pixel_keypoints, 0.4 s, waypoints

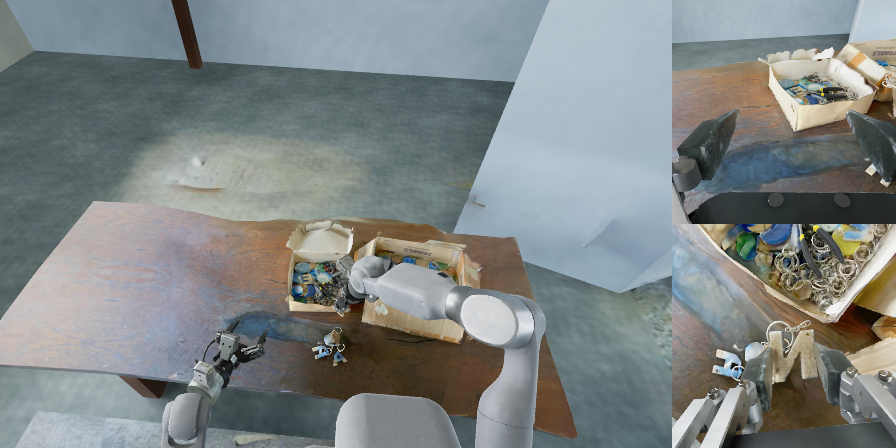R 19 269 1170, -23 48 85, 76 -46 46, 37. L -242 296 1059, 32 -49 81, 94 27 -21, 88. Camera 1188, 3 -67 -74

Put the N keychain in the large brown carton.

R563570536547593540551588525
